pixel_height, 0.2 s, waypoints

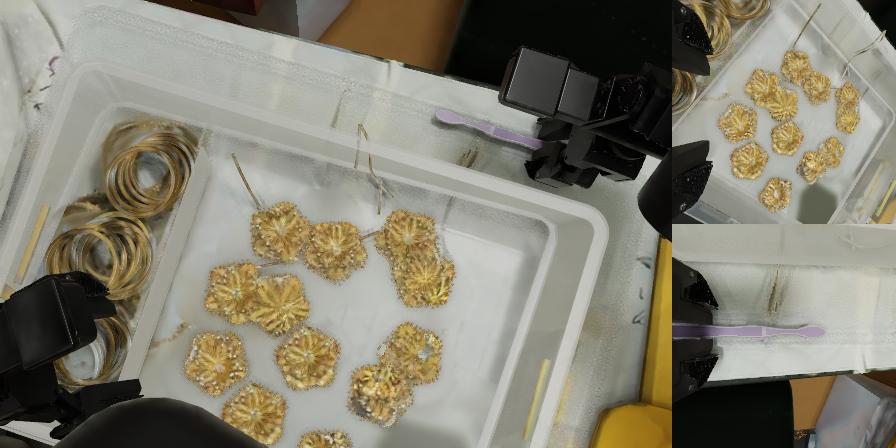R 215 954 295, -24 95 19, 30 -12 95, 13. L -185 835 75, 47 87 17, 35 -1 -94, 60. Camera 977, 0 98 22, 100 0 0

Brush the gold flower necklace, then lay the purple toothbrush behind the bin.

R540146018500500500487 L122348142500500500501
